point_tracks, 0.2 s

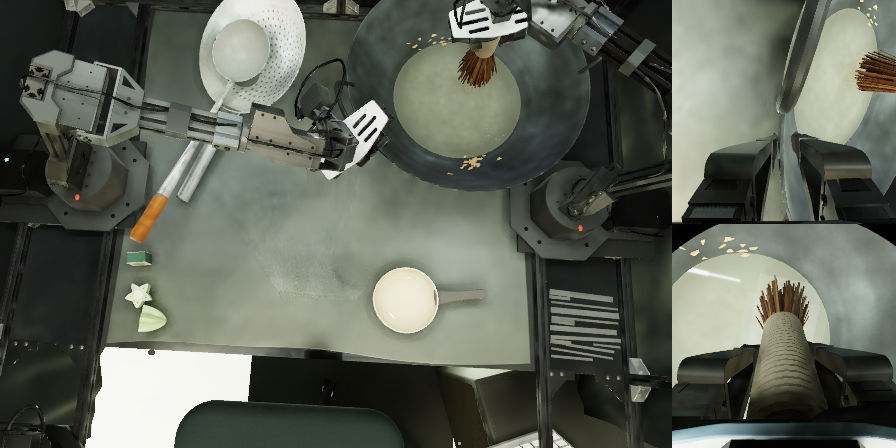R 266 -316 889, 13 0 99, 97 -18 -13, 34. L 81 -147 923, 51 -20 84, 61 -60 -51, 10. Camera 1012, 1 -22 -98
0: (501.7, 14.6, 0.771)
1: (473.2, 46.2, 0.893)
2: (504.3, 39.1, 0.886)
10: (348.5, 148.2, 0.822)
11: (386.2, 137.2, 0.915)
12: (375.2, 148.7, 0.931)

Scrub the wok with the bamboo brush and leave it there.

0: (500.6, 23.7, 0.771)
1: (474.2, 42.6, 0.890)
2: (485.7, 40.8, 0.889)
10: (348.6, 149.7, 0.824)
11: (384.3, 140.5, 0.919)
12: (377.0, 148.0, 0.929)
